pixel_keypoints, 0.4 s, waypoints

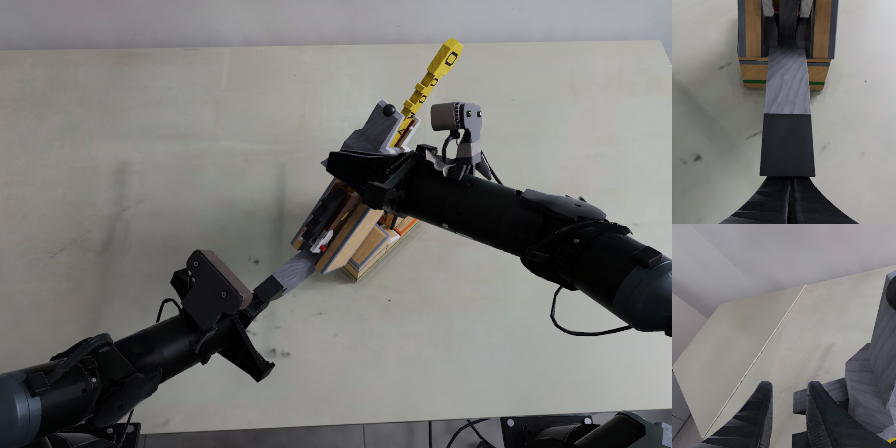R 11 -64 510, -86 -35 37, 45 -19 87, 18. L -98 101 625, 53 -20 82, 70 65 -30, 0. Camera 717, 2 -44 -90

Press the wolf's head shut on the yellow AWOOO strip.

R635443495517391503531389495 L350673495429626496419610496
